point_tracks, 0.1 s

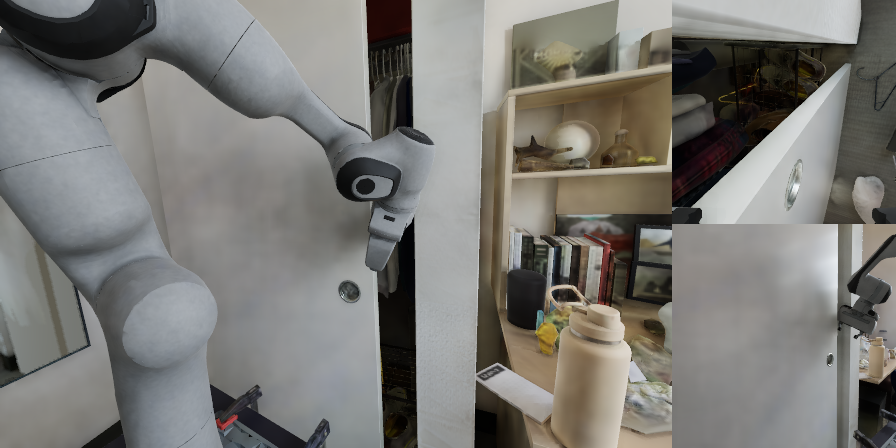R 102 67 640, -13 78 62, -34 55 -76, 78. Camera 490, -6 -98 -17
0: (392.3, 211.4, 0.566)
1: (383.7, 240.0, 0.677)
2: (374.5, 266.2, 0.603)

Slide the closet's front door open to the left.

0: (388.4, 211.9, 0.578)
1: (381.1, 239.9, 0.689)
2: (370.9, 265.4, 0.615)
